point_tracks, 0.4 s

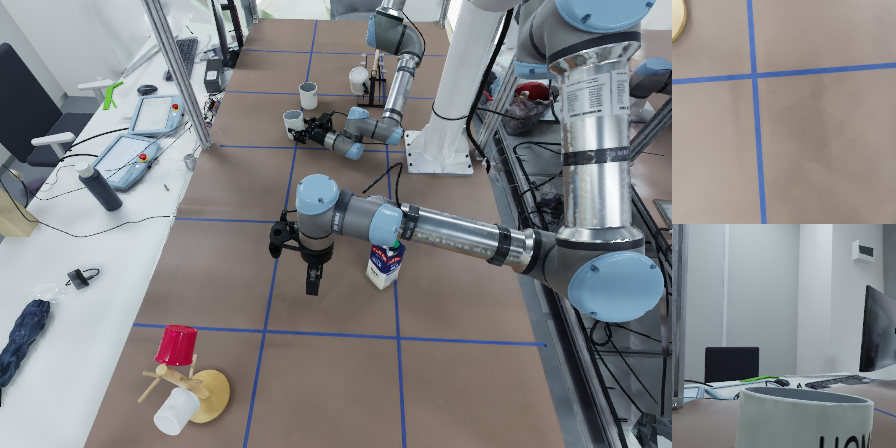R -178 -428 1483, -85 -43 31, 53 -69 49, 81. L -49 131 861, -5 61 79, 11 -79 61, 88. Camera 1028, 0 -58 -81
0: (317.8, 134.2, 1.446)
1: (287.5, 130.9, 1.458)
2: (301.5, 118.1, 1.508)
10: (316.5, 250.2, 0.766)
11: (319.5, 258.2, 0.894)
12: (313.3, 296.2, 0.828)

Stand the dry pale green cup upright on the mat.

0: (318.0, 136.1, 1.458)
1: (290.8, 130.1, 1.480)
2: (299.1, 122.4, 1.510)
